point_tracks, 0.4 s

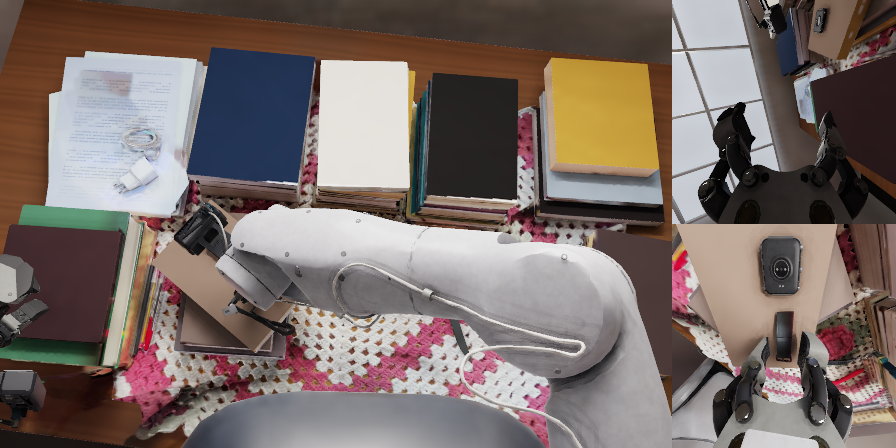R -111 77 908, -16 17 97, 62 -75 23, 40. L -372 78 746, 59 -60 54, -21 53 82, 95. Camera 1001, 0 -29 -96
0: (265.8, 267.3, 0.792)
1: (248.7, 290.4, 0.901)
2: (274.8, 259.8, 0.915)
10: (-56.5, 357.2, 0.681)
11: (43.3, 306.5, 0.793)
12: (24.7, 264.8, 0.699)

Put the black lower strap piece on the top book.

0: (305.4, 251.6, 0.776)
1: (286.8, 287.5, 0.881)
2: (298.6, 248.3, 0.899)
10: (-56.5, 357.1, 0.681)
11: (43.4, 306.5, 0.793)
12: (24.7, 264.6, 0.699)
